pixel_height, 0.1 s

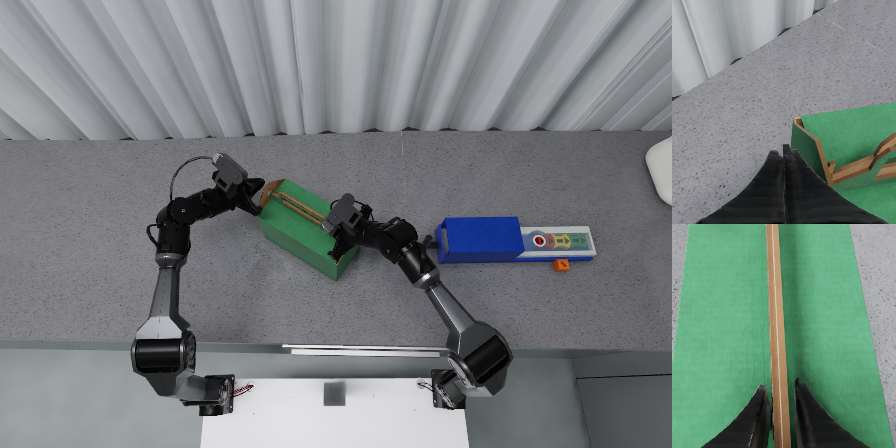R -3 879 349, -53 76 37, 56 -1 83, 11. L -183 849 455, 56 55 62, 74 1 -67, 0. Camera 1056, 0 92 38, 100 0 0

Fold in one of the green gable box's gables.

R334232173497499500508 L259183207500500500500
